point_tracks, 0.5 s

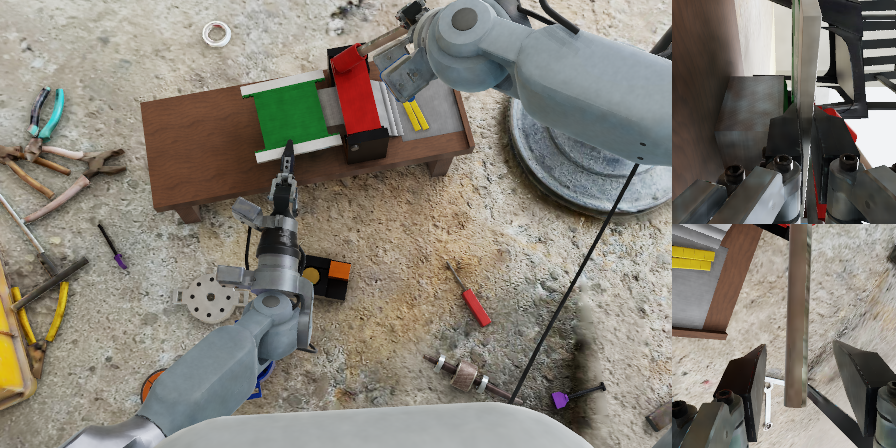R 112 -285 982, -11 -33 94, -58 -74 -33, 39. L -75 -126 1084, 8 -95 29, -1 -29 -96, 6. Camera 1197, 0 -29 -96
0: (431.3, 36.3, 0.870)
1: (422.4, 47.1, 0.992)
2: (400.6, 13.7, 0.973)
10: (282.4, 216.5, 1.049)
11: (289.4, 143.1, 1.071)
12: (290.5, 149.5, 1.096)

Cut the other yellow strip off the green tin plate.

0: (433.0, 33.3, 0.847)
1: (423.2, 43.7, 0.969)
2: (400.7, 8.9, 0.949)
10: (243.2, 242.6, 1.040)
11: (250.4, 168.8, 1.065)
12: (252.1, 173.4, 1.085)
